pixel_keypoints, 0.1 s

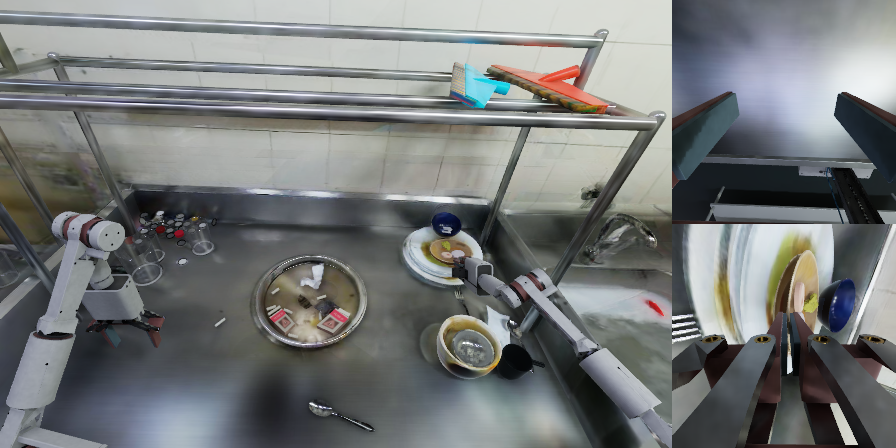R 382 123 1003, 2 -11 99, -3 -99 -11, 3. L -430 260 693, -3 81 58, 100 0 5, 78. Base. Camera 760, 2 -81 -58

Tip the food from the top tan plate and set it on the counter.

R638572485623560487623554488 L283625500326678500280679500 B500500500
